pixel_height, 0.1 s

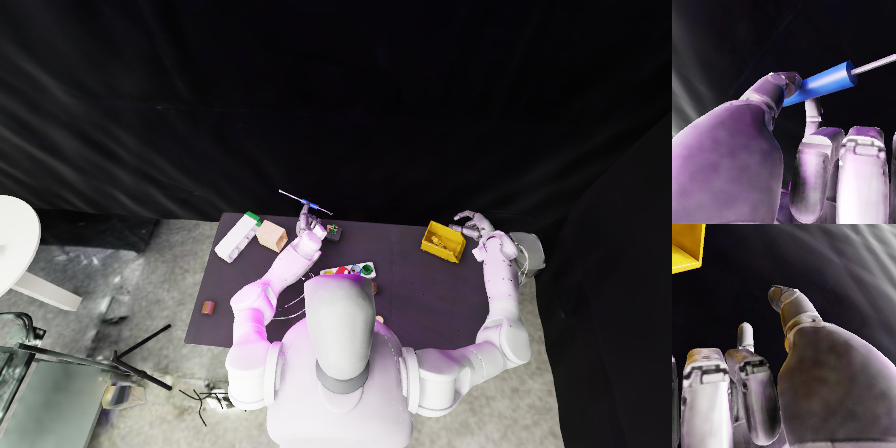R 442 1148 661, -70 61 38, -59 -20 -78, 36, tips -46 -73 199, -44 -118 199, -25 -78 97, -4 -80 91, 14 -84 82. L -132 1198 787, 20 -41 89, -2 90 43, 14, tips -39 90 190, -40 115 191, -22 83 95, -3 85 90, 15 90 78. Camera 1357, -1 87 50, 100 1 0

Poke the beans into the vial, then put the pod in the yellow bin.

R454223208500500500503t500499500i500501500r500500500l500500500 L306211119486494490486t500500500i500500500
